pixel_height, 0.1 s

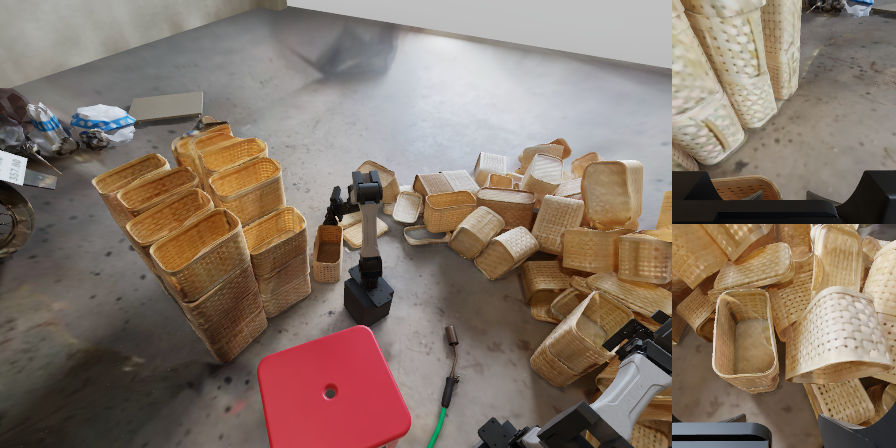R 760 856 333, 61 69 40, 55 -1 -83, 74. L -46 1100 1090, -90 42 14, 17 5 98, 45. Camera 1273, 0 72 70, 100 0 0

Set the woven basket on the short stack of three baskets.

R628361416 L326222168503486504500
